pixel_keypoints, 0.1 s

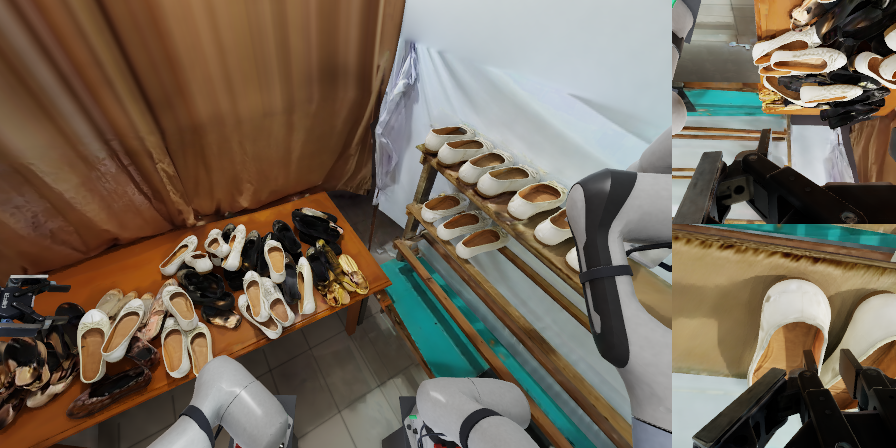R 575 28 607, 32 44 84, -60 -59 53, 25. L -639 191 655, 59 23 77, -51 -64 58, 88. Camera 1092, 3 -68 -73

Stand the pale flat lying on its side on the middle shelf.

R778474393769539390723499432 L158619500237593500234647500
